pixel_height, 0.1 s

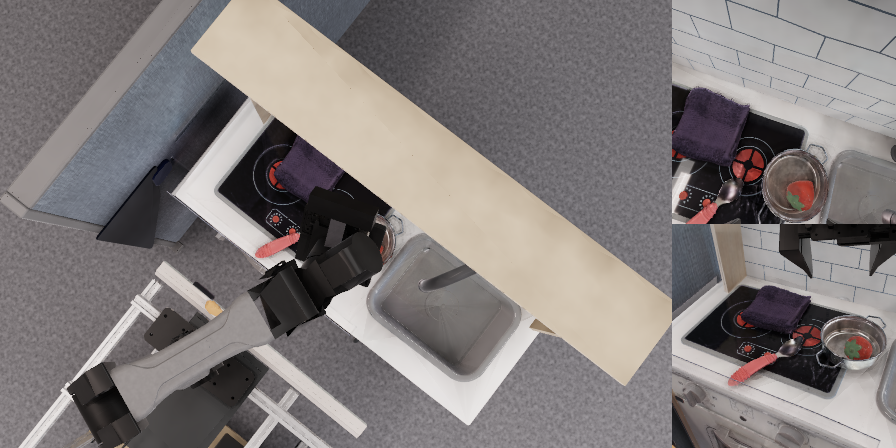R 6 1089 53, 29 79 54, 93 -11 -34, 67. Camera 1251, -1 100 8, 100 1 0

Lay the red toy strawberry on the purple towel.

R354256126489475502498
